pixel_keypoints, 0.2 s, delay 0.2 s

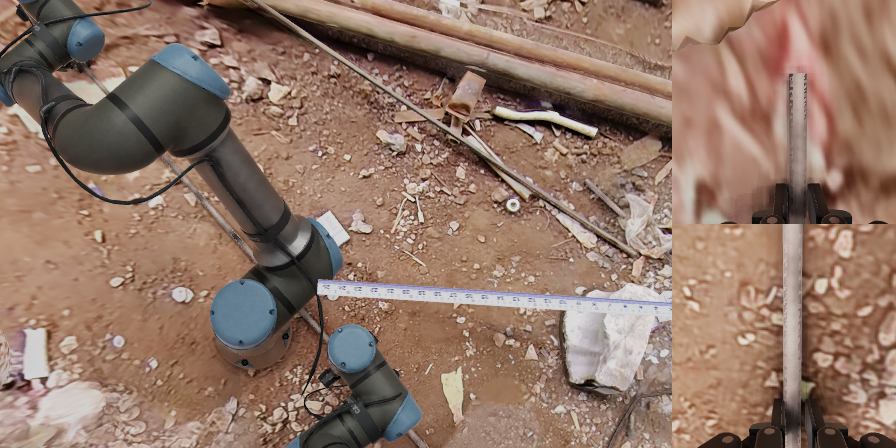R 23 271 1580, 0 27 96, -74 64 -18, 16. L -547 -344 1751, 0 27 96, 75 -64 18, 17. Camera 1608, 0 -27 -96

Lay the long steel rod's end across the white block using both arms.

R513698498516703498508713499 L230221500251258499244267501
